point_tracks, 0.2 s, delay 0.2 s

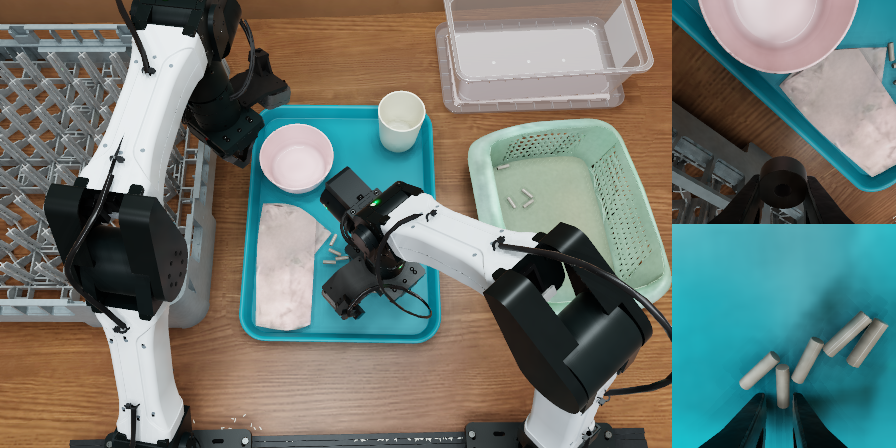R 71 82 880, 4 36 93, -65 -70 30, 13. L -137 -97 801, 12 47 87, 71 57 -41, 21. Camera 868, -1 -36 -93
0: (385.7, 252.5, 0.769)
1: (389.9, 285.3, 0.875)
2: (375.3, 269.6, 0.885)
10: (210.8, 97.2, 0.696)
11: (247.4, 162.2, 0.792)
12: (228.5, 146.9, 0.809)

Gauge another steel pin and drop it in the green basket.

0: (384.9, 252.7, 0.771)
1: (387.8, 285.9, 0.877)
2: (373.3, 270.4, 0.887)
10: (211.0, 97.2, 0.696)
11: (242.7, 158.2, 0.797)
12: (233.5, 150.7, 0.805)
